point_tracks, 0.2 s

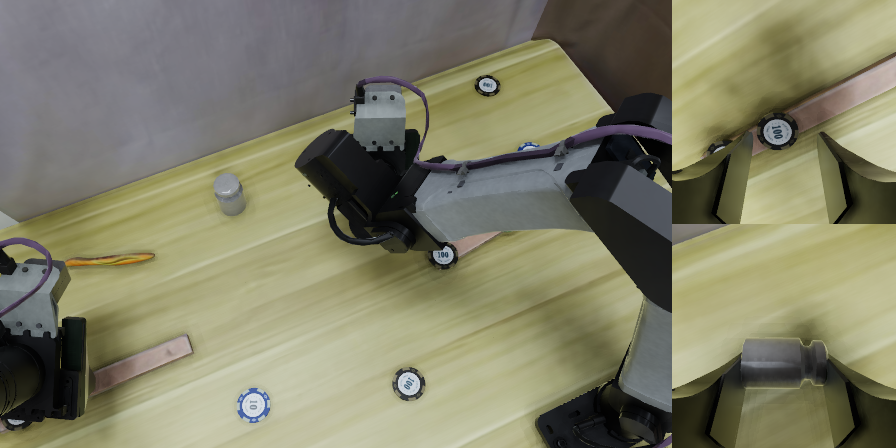R 52 -70 780, 5 -51 86, 100 -1 -6, 58. L -309 174 639, 5 -5 100, 100 8 -4, 53. Camera 702, 0 -43 -90
0: (374.8, 216.8, 0.677)
1: (345.6, 173.9, 0.783)
2: (402.2, 173.1, 0.778)
10: (-5.1, 420.1, 0.519)
11: (95.4, 380.7, 0.637)
12: (32.4, 374.8, 0.640)

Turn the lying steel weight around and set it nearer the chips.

0: (371.7, 210.8, 0.674)
1: (349.8, 160.5, 0.773)
2: (396.8, 163.1, 0.771)
10: (-5.2, 420.1, 0.519)
11: (94.9, 380.7, 0.637)
12: (33.1, 374.8, 0.641)
